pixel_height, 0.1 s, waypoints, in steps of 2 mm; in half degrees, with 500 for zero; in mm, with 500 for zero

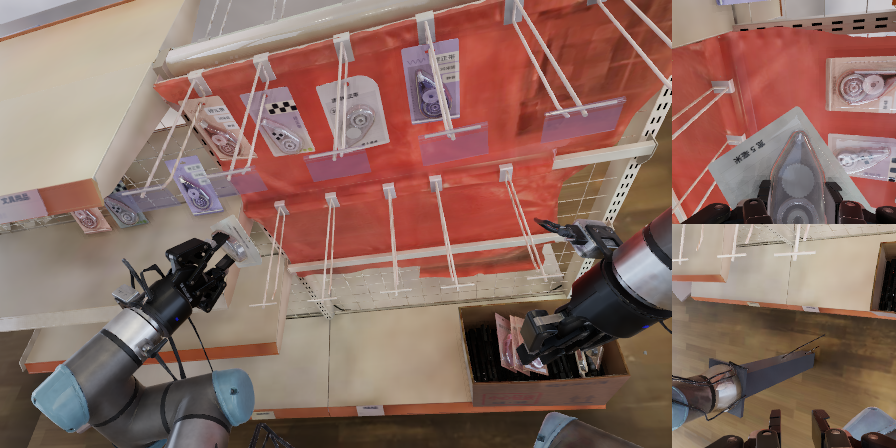R 120 565 174, -50 86 -10, 85 51 10, 26. L -335 511 378, 47 25 85, 11 -97 22, 44. Camera 1478, -21 78 60, 97 26 0

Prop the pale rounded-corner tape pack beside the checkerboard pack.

R537353456500500500499 L208256485496490491483
